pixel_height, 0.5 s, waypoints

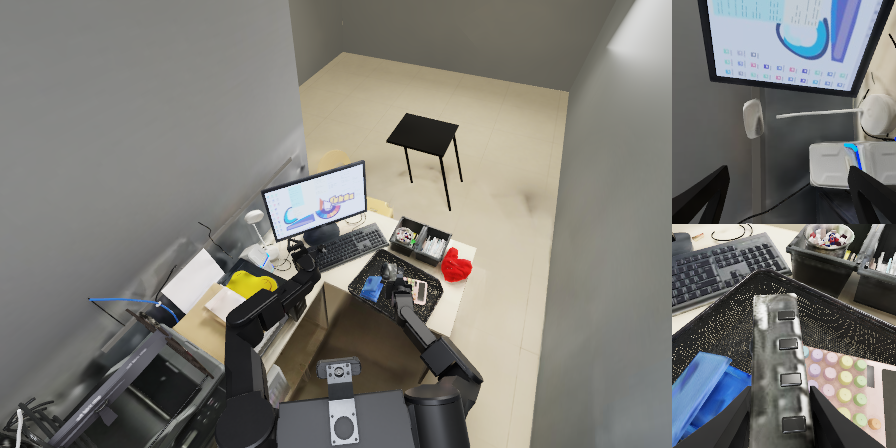R 213 1177 696, 0 55 83, 100 3 -1, 37. L -210 1045 787, -52 18 84, 17 98 -11, 81. Camera 1316, -2 75 66, 100 3 0

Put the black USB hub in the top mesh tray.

R410293065493531498463 L293248271500500500501
